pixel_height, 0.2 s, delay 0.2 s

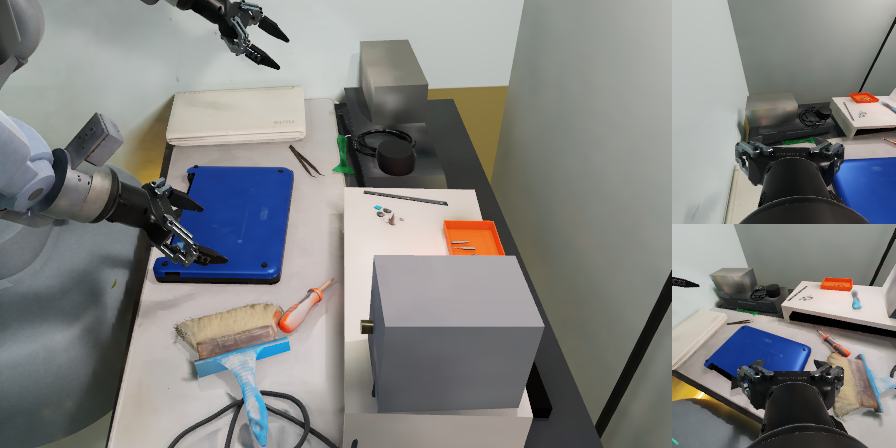R -169 583 677, 61 69 40, 44 13 -89, 102. L -89 489 1039, 81 58 -7, -9 0 -100, 103. Camera 656, 0 64 77, 100 0 0

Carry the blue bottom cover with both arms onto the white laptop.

R205235069502501498501
